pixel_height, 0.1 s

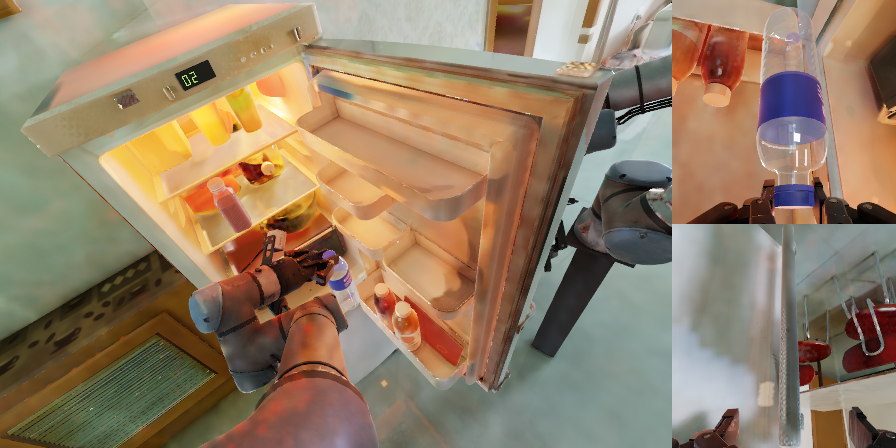R 234 568 363, -24 50 -83, 96 0 -28, 88. L -159 553 465, 57 49 66, -75 0 66, 32. Camera 808, -18 68 71, 97 25 0

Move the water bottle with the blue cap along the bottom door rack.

R521270240500500500499 L335253255503500498469
